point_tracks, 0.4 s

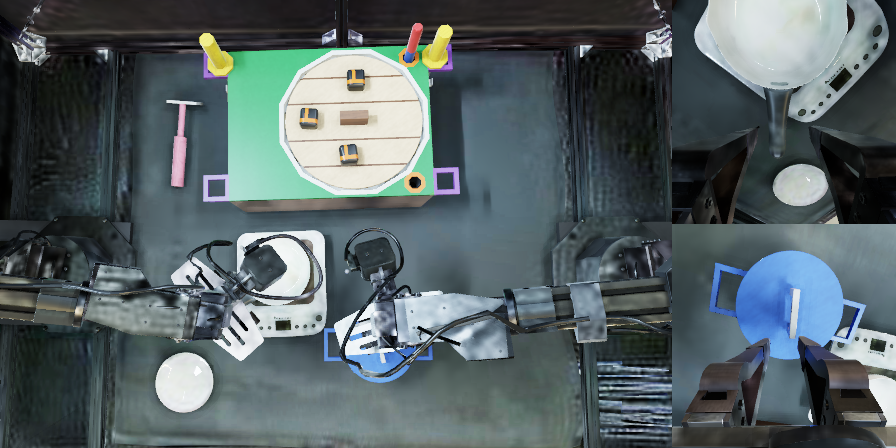R 73 158 698, -3 25 97, -96 26 -10, 24. L -163 131 734, 5 12 99, 66 74 -12, 43. Camera 851, -1 -11 -99
0: (397.6, 327.2, 0.582)
1: (398.5, 325.9, 0.701)
2: (370.7, 334.2, 0.696)
10: (207.5, 312.1, 0.615)
11: (244.8, 322.5, 0.730)
12: (219.5, 292.2, 0.737)

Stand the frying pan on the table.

0: (443.8, 351.4, 0.534)
1: (431.1, 331.0, 0.655)
2: (408.3, 353.5, 0.649)
10: (211.4, 309.4, 0.627)
11: (245.5, 318.8, 0.743)
12: (219.7, 288.4, 0.749)
